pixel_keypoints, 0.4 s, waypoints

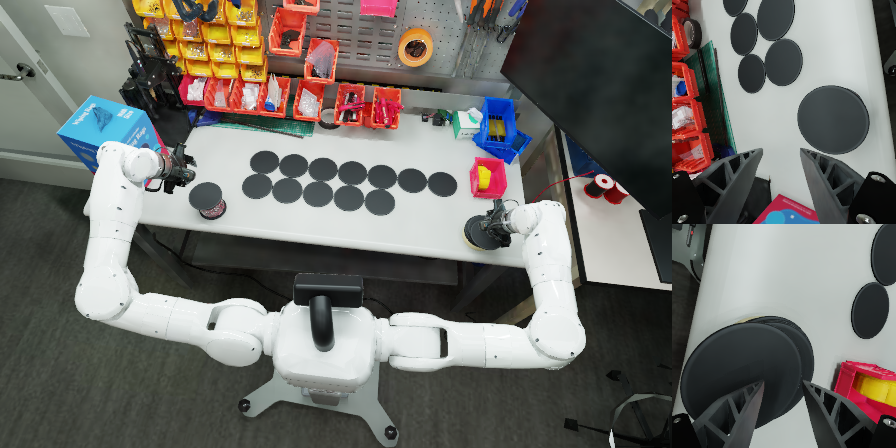R 500 3 1263, -8 8 99, -14 -99 7, 32. L -445 -162 1193, 18 -3 98, -32 94 9, 31. Camera 1202, 2 -48 -88

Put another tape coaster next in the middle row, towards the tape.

R683552468661546476662519459 L333415500354436500359408500
